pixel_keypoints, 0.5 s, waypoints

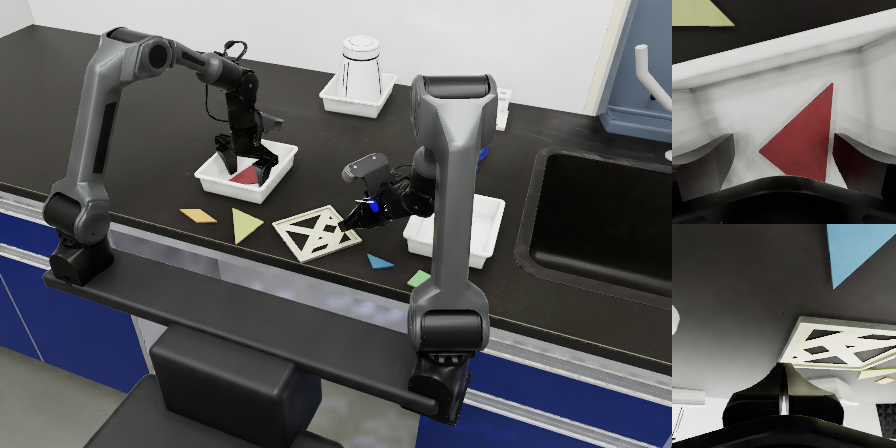R 44 -15 1125, -46 16 87, -79 39 -48, 0. L -196 -109 1276, -1 78 62, -82 -36 44, 83. Camera 730, 0 -78 -62

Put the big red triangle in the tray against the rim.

L407350496393410497431433495
